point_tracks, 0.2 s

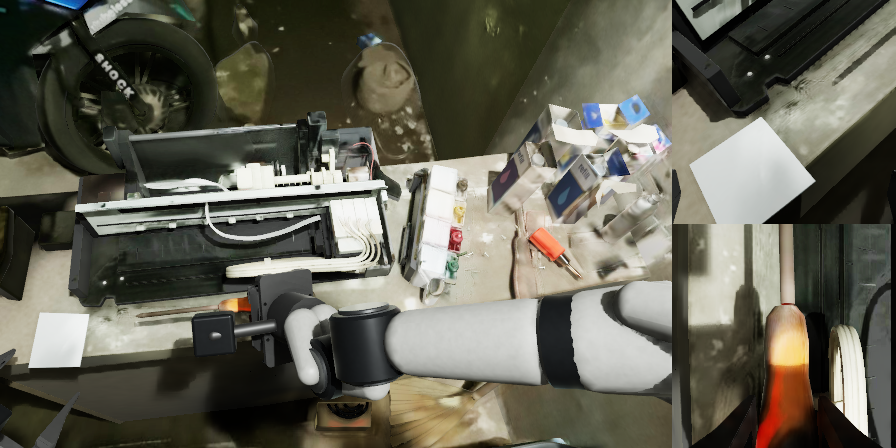R -101 104 641, -54 -1 84, -7 -100 -6, 26. L -359 189 608, 33 -56 76, 79 60 10, 89. Camera 713, 7 -46 -88
0: (302.6, 321.9, 0.540)
1: (258.2, 323.2, 0.642)
2: (255.3, 287.4, 0.640)
10: (-51.9, 472.7, 0.517)
11: (77.2, 405.8, 0.613)
12: (0.8, 354.0, 0.603)

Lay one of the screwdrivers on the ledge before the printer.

0: (287.2, 325.2, 0.552)
1: (244.2, 314.9, 0.652)
2: (243.0, 299.8, 0.651)
10: (-51.7, 472.8, 0.517)
11: (77.4, 405.9, 0.613)
12: (0.9, 354.1, 0.603)
